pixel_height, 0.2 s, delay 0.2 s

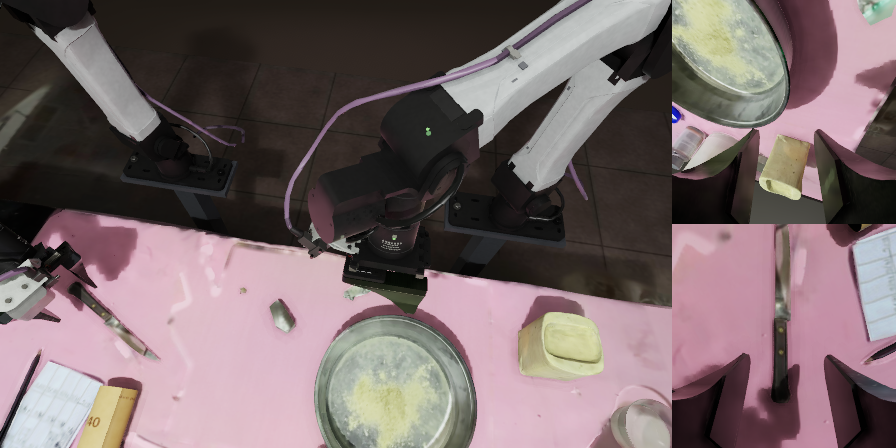R -392 565 189, 49 80 -35, -59 1 -81, 60. L 96 515 184, -5 95 -30, 17 30 94, 45. Camera 637, 0 87 49, 100 0 0

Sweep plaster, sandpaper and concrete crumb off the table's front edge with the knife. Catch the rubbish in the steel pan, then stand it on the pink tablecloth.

R076301061500500500484 L404298111500500500500
